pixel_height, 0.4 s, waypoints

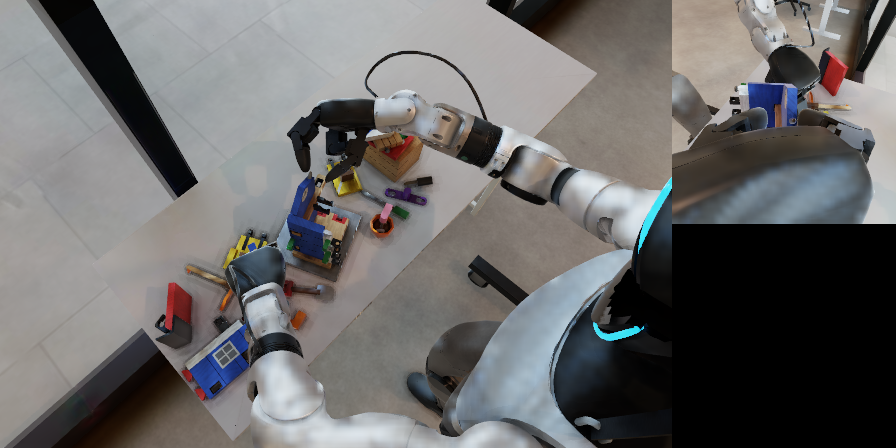R -27 550 332, -40 43 -81, -91 -10 40, 28, tips -20 70 129, -21 103 123, -51 43 53. L -89 700 204, 25 97 4, -15 0 99, 45, tips 21 53 128, 18 102 126, 47 33 51. Camera 719, 0 91 41, 100 0 0

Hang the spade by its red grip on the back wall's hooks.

R371144239512508575506t500500500i500500500 L283287010500500501484t500506499i499495499
